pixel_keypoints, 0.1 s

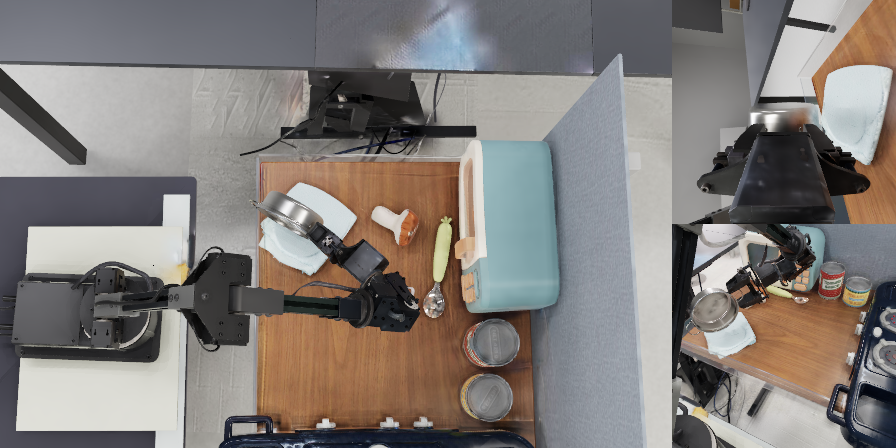R -18 21 1189, -67 -60 44, 29 33 90, 38. Camera 1288, 1 -18 -98

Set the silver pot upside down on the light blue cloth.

R547607501478521503498523496
